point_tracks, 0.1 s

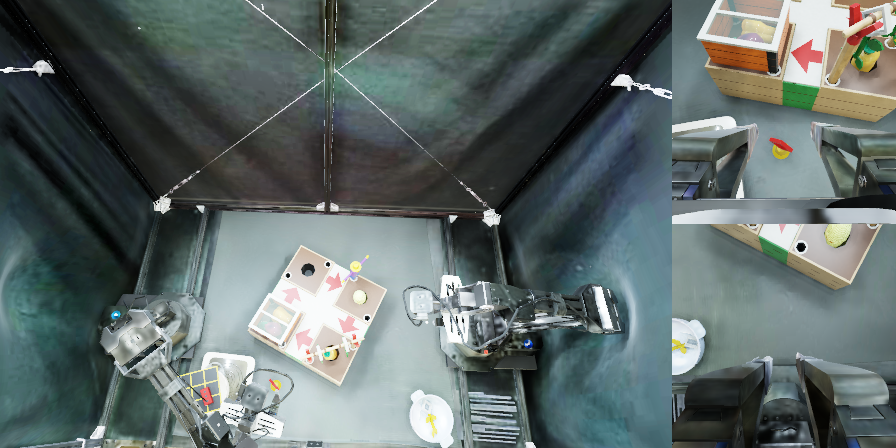R 250 232 961, -24 40 88, 3 -91 42, 17. L -177 422 974, 20 -30 93, 96 27 -11, 44. Camera 1244, 3 -43 -90
0: (461.6, 306.9, 0.854)
1: (436.6, 324.6, 0.953)
2: (435.5, 309.5, 0.968)
10: (246.5, 428.4, 0.862)
11: (277.9, 394.8, 0.970)
12: (254.3, 386.7, 0.977)

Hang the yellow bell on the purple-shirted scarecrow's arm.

0: (461.7, 306.9, 0.855)
1: (436.7, 324.8, 0.953)
2: (435.5, 309.3, 0.969)
10: (253.0, 429.9, 0.925)
11: (280.4, 396.9, 1.035)
12: (257.7, 390.4, 1.040)
